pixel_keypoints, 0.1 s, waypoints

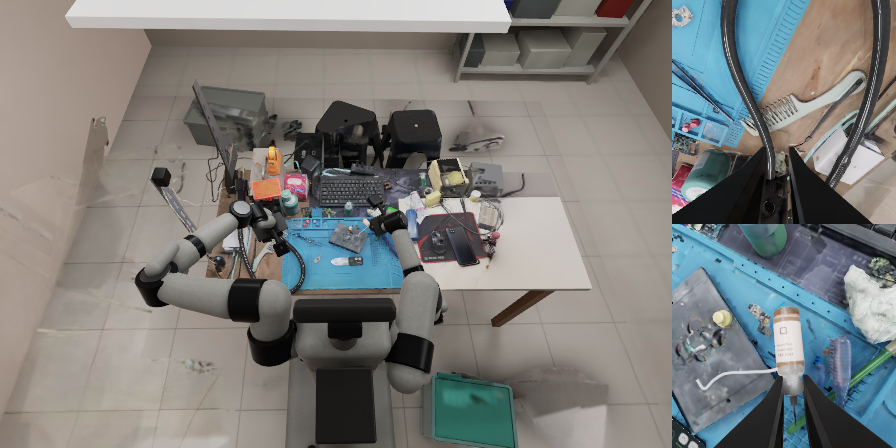R 142 11 1366, -40 16 90, 82 -39 43, 13. L -215 46 1211, -4 44 90, -87 42 -25, 15. Camera 1228, 0 -51 -86

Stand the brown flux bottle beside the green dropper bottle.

R553495498534505499538502496 L433497501432525499443517502
